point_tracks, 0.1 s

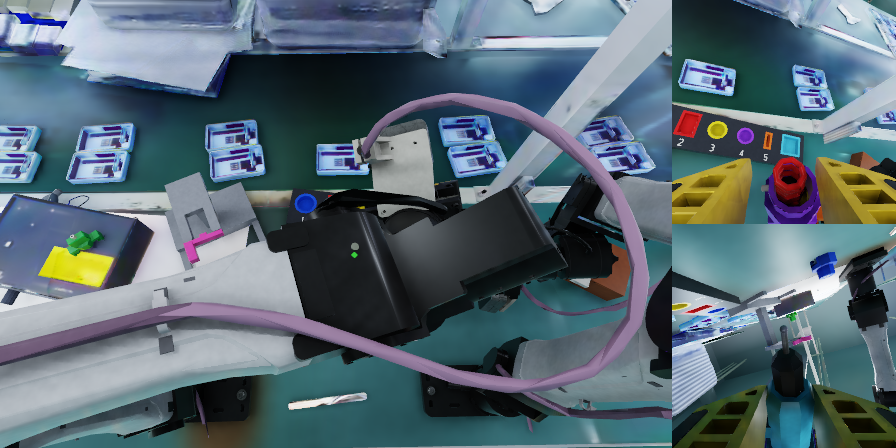R 156 55 484, -95 9 31, -15 74 -66, 26. L 94 -32 394, 25 -47 85, 92 -16 -36, 39. Camera 590, 0 -41 -91
0: (540.3, 257.7, 0.447)
1: (444.2, 249.7, 0.500)
2: (446.2, 275.8, 0.469)
10: (410.7, 253.3, 0.293)
11: (442.7, 192.1, 0.384)
12: (392.0, 201.4, 0.405)

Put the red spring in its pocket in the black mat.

0: (540.3, 257.7, 0.447)
1: (444.6, 255.3, 0.493)
2: (445.8, 269.6, 0.476)
10: (413.5, 249.7, 0.298)
11: (445.0, 191.9, 0.390)
12: (395.4, 200.7, 0.411)
